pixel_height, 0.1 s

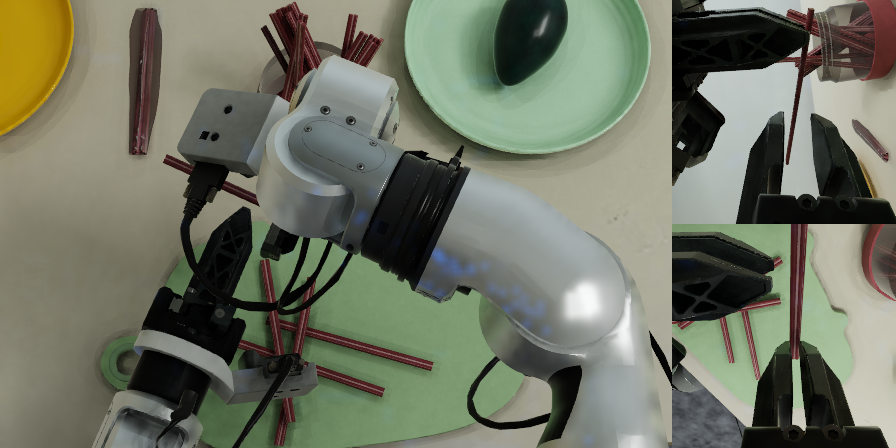R -25 730 282, -9 100 1, 37 2 93, 5. L -79 729 277, 35 2 94, -22 97 7, 18. Camera 833, -2 93 36, 100 2 0

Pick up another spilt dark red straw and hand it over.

R315233103500500500495 L240228104500500499501
